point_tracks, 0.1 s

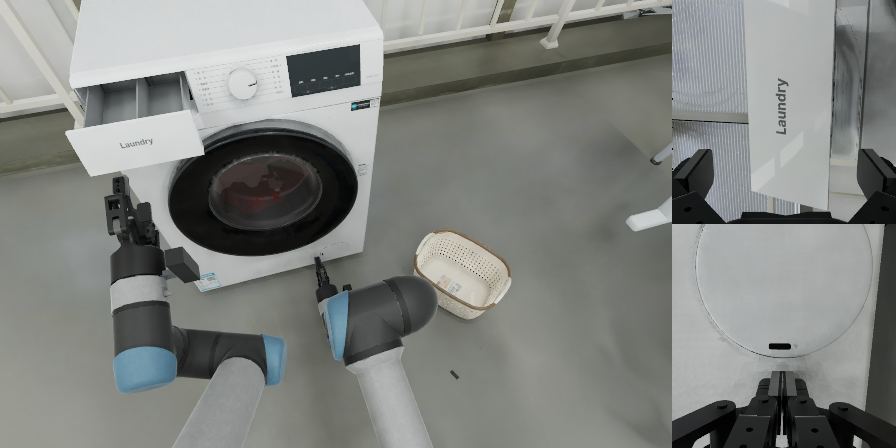R -63 133 1349, -27 -79 56, 1 57 82, 1. L -333 -49 635, -26 -89 38, -6 40 91, 85. Camera 1273, 0 -58 -82
0: (326.6, 292.8, 1.283)
1: (317.7, 260.7, 1.341)
2: (318.0, 263.7, 1.358)
10: (138.1, 261.9, 0.590)
11: (145.5, 208.3, 0.683)
12: (118.5, 177.7, 0.587)

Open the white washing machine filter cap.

0: (326.8, 291.2, 1.286)
1: (317.9, 259.3, 1.345)
2: (318.1, 262.2, 1.361)
10: (137.7, 261.9, 0.589)
11: (145.2, 208.1, 0.682)
12: (118.1, 177.5, 0.586)
